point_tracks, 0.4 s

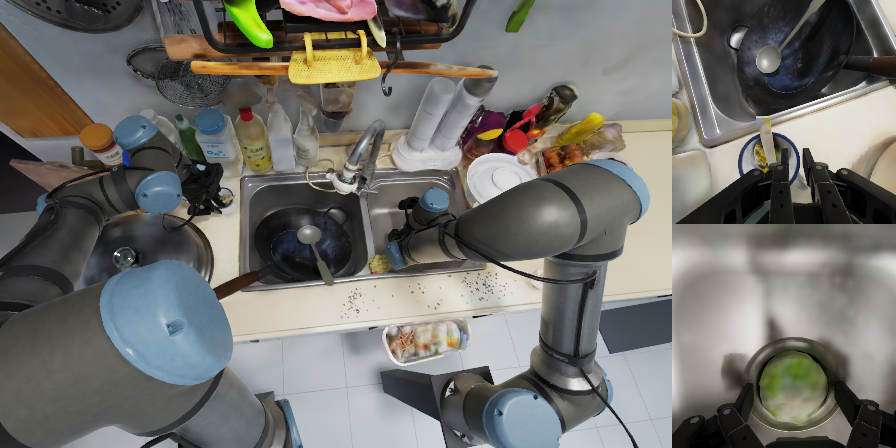R 255 65 1138, -7 42 91, 99 -11 13, 88. L -331 -47 865, 20 43 88, -21 89 -39, 19. Camera 863, 8 -39 -92
0: (414.6, 228.4, 1.029)
1: (390.9, 243.3, 1.131)
2: (418.7, 239.8, 1.144)
10: (192.2, 183.9, 0.760)
11: (215.8, 213.4, 0.857)
12: (220.9, 201.2, 0.873)

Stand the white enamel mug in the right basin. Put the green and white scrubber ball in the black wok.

0: (414.6, 228.4, 1.029)
1: (398.4, 242.3, 1.134)
2: (411.3, 240.7, 1.141)
10: (192.4, 183.5, 0.757)
11: (217.1, 210.1, 0.859)
12: (219.7, 203.8, 0.867)
